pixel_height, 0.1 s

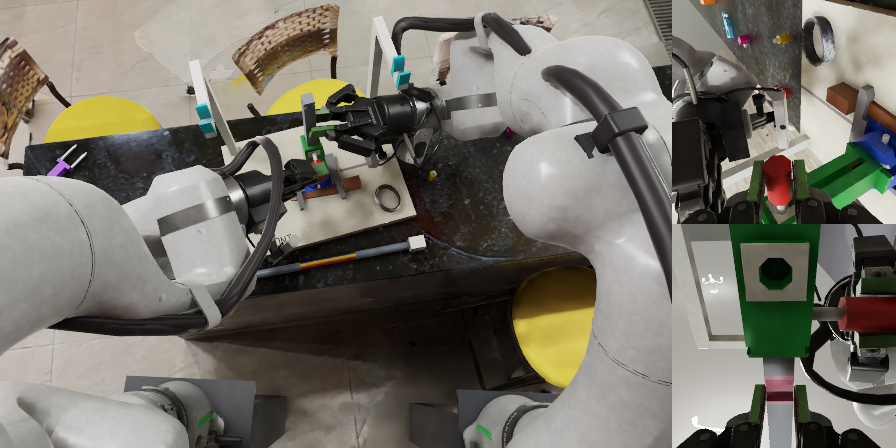R -42 688 409, -92 -28 -27, 28 0 -96, 19. L -44 753 349, 73 48 49, -48 87 -13, 18. Camera 917, -1 95 32, 100 1 0

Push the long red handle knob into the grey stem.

R316125229500500500481 L314168164501497500482
